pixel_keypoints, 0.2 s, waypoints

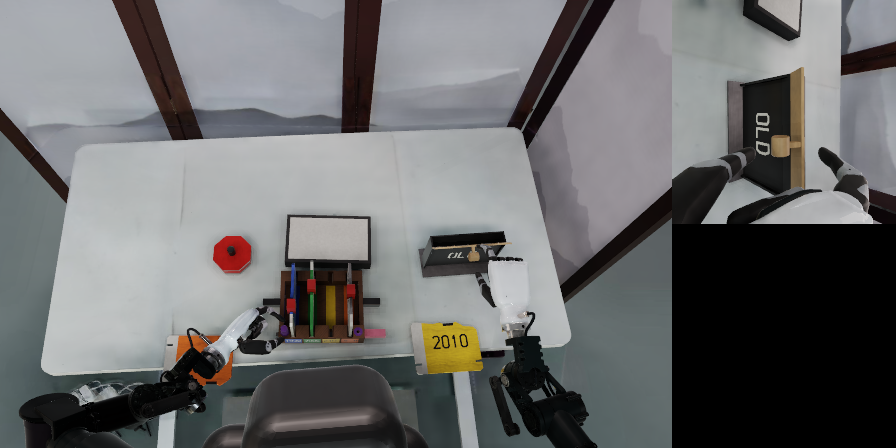R 299 81 1190, -40 -29 87, -4 -94 -34, 53, tips -33 120 188, -38 187 193, -34 130 137, -57 132 135, -75 133 133. L -118 229 1227, 96 11 25, 0 -90 43, 33, tips 49 125 183, 55 173 190, 48 129 136, 70 131 131, 89 132 128. Camera 1275, 2 -43 -90

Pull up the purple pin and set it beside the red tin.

R679590500640579499642535501t500500500i500500500 L394652504449645501449671506t499502499i499496499
